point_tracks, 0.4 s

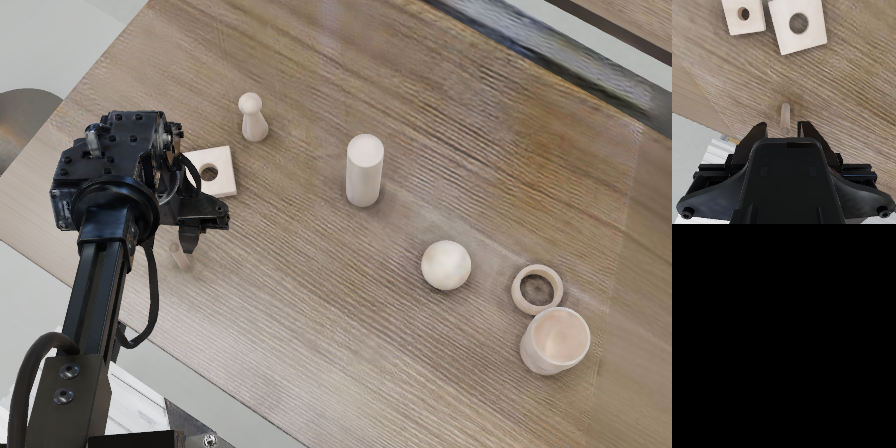R -130 5 709, -2 36 93, 100 8 -2, 25. Camera 748, 0 -33 -95
0: (140.2, 166.8, 0.597)
1: (140.2, 228.2, 0.710)
2: (197.4, 233.0, 0.709)

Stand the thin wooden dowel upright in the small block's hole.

0: (141.9, 177.9, 0.603)
1: (144.1, 235.8, 0.716)
2: (199.5, 237.9, 0.716)
